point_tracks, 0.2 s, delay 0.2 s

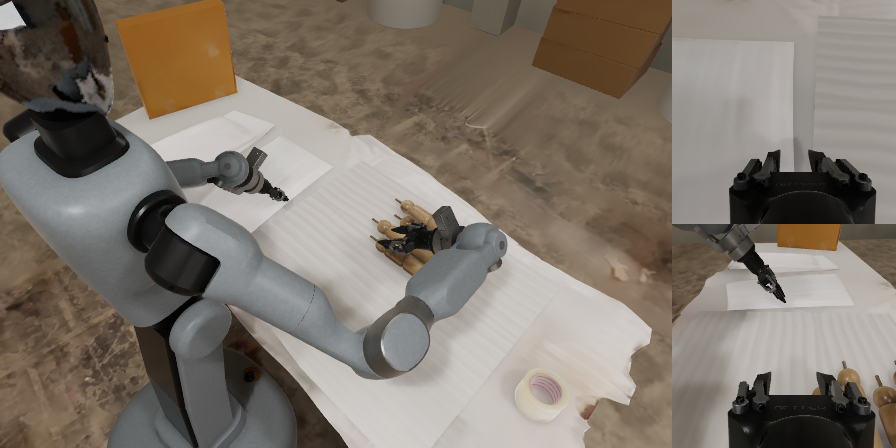R 137 32 1190, -60 -5 80, 69 -54 48, 55. L -175 -90 1465, 37 19 91, 78 47 -42, 35. Camera 1077, -1 -66 -75
0: (420.5, 239.4, 1.094)
1: (377.9, 243.8, 1.172)
2: (395.8, 228.2, 1.208)
10: (264.1, 186.9, 1.356)
11: (289.1, 200.4, 1.453)
12: (276.9, 193.0, 1.476)

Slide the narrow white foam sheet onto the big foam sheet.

0: (420.1, 239.3, 1.094)
1: (377.5, 243.5, 1.172)
2: (395.5, 227.9, 1.208)
10: (264.1, 187.0, 1.358)
11: (288.9, 200.5, 1.455)
12: (276.9, 193.2, 1.478)
